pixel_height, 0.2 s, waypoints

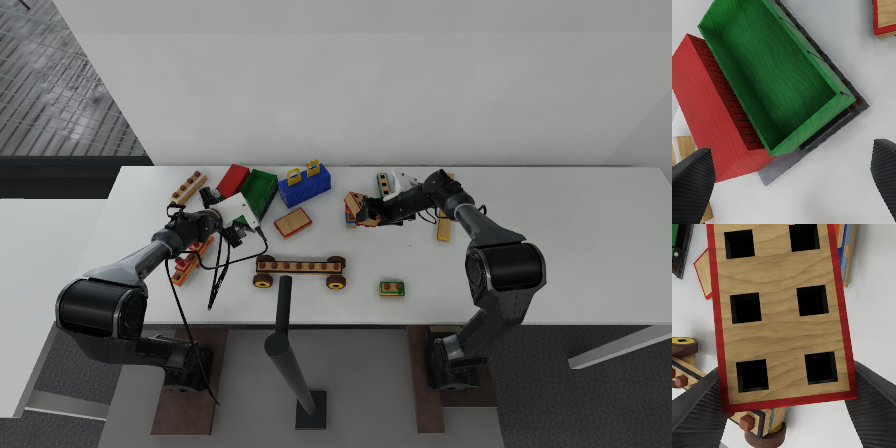R 92 752 502, -59 78 18, 81 57 17, 64. L -278 777 530, 8 75 65, 51 53 -67, 87. Camera 889, 0 84 54, 100 0 0

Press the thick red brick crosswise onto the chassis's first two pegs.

R363214154490510514459 L241205139519512499501
